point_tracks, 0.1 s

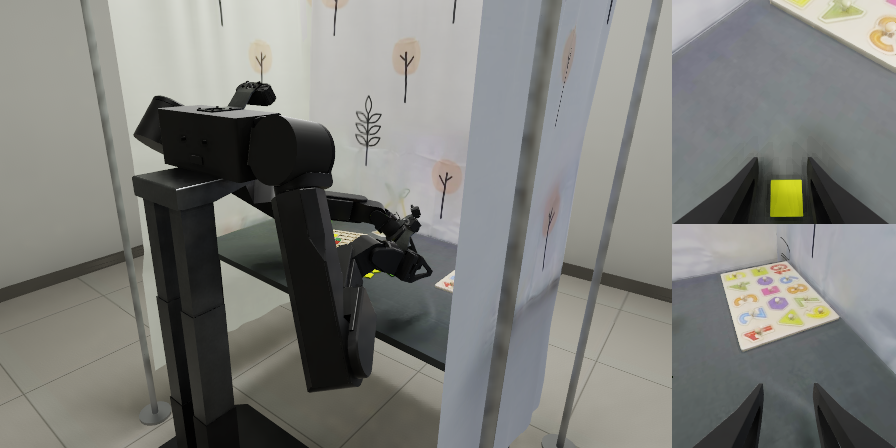R 209 108 1091, 79 28 54, 46 31 -83, 38. L 241 81 1429, 70 67 25, -1 36 -93, 37. Camera 589, 0 -94 -34
0: (386.2, 256.7, 1.027)
1: (415.5, 264.3, 1.115)
2: (430.2, 273.6, 1.067)
10: (386.9, 224.0, 1.399)
11: (413.8, 253.3, 1.402)
12: (411.1, 245.9, 1.455)

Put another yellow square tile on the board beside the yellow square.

0: (386.1, 256.8, 1.027)
1: (415.3, 264.3, 1.116)
2: (430.3, 273.7, 1.067)
10: (386.5, 224.6, 1.397)
11: (412.2, 255.0, 1.400)
12: (409.6, 247.6, 1.455)
